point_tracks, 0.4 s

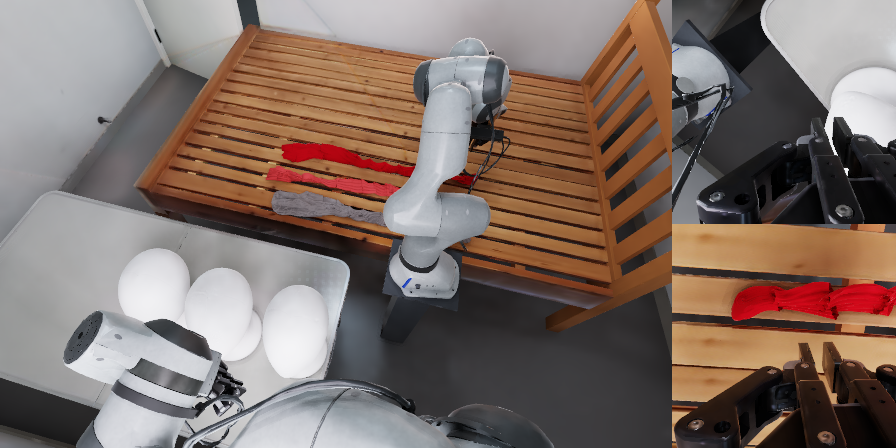R 550 -313 1456, 0 51 86, -98 -16 10, 13. L -197 329 704, 36 55 75, -53 -55 65, 12. Camera 1290, 0 -51 -86
0: (479.2, 126.4, 1.353)
1: (473.2, 148.8, 1.454)
2: (465.1, 147.7, 1.458)
10: (198.0, 375.0, 0.614)
11: (234.9, 381.7, 0.715)
12: (240.4, 395.2, 0.694)

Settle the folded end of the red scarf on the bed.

0: (482.0, 118.6, 1.279)
1: (483.2, 144.0, 1.377)
2: (459.0, 140.7, 1.385)
10: (190.2, 380.8, 0.586)
11: (224.6, 374.2, 0.706)
12: (240.9, 415.3, 0.647)
